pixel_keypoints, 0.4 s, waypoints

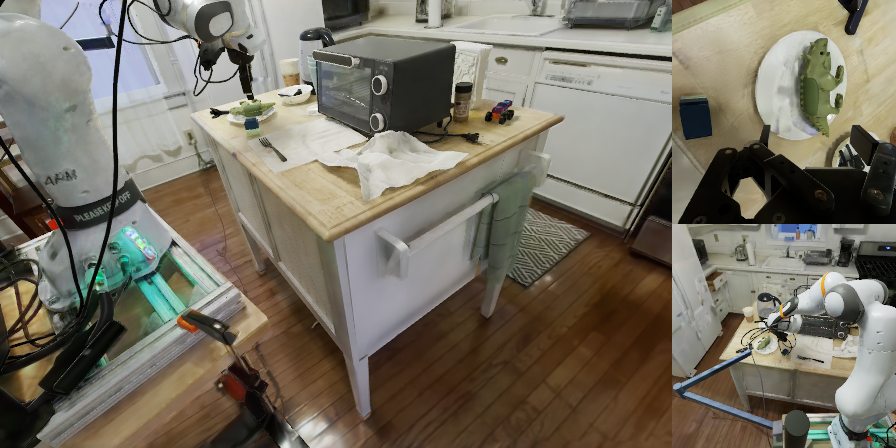R -279 -438 1064, -1 46 89, -15 -88 46, 84. Camera 377, -11 -79 -60

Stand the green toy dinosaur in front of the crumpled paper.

R409251531419317530414282529
